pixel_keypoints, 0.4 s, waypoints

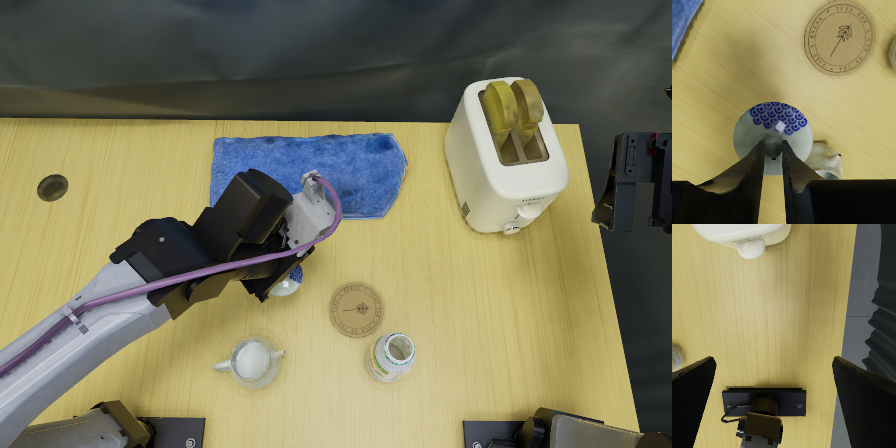R 354 -14 543, 0 -11 99, 100 2 0, 87. L -80 67 671, 41 5 91, 59 74 -31, 13. Camera 818, 0 -37 -93

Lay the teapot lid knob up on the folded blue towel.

R871499500 L424412615466426606456415597
